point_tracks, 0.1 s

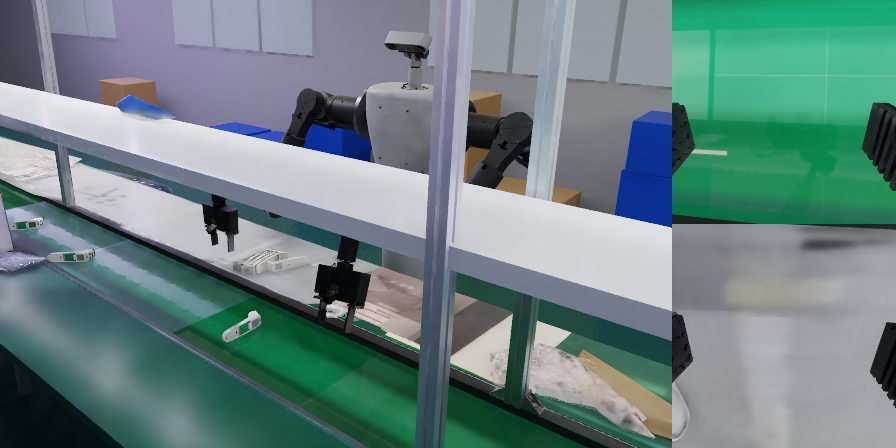R -385 70 2158, 1 93 36, -74 -23 63, 80. L -5 250 1588, -19 98 -5, -76 -11 64, 80. Camera 864, 0 -94 -34
0: (220.0, 211.3, 2.115)
1: (232.1, 248.3, 2.126)
2: (213.6, 240.9, 2.189)
10: (343.1, 276.6, 1.594)
11: (319.2, 319.7, 1.620)
12: (349.5, 328.3, 1.556)

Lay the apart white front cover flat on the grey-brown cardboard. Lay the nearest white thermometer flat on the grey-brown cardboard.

0: (219.9, 211.2, 2.115)
1: (232.0, 248.3, 2.126)
2: (213.6, 240.9, 2.189)
10: (312.8, 272.4, 1.641)
11: (285.1, 312.8, 1.656)
12: (312.1, 321.7, 1.589)
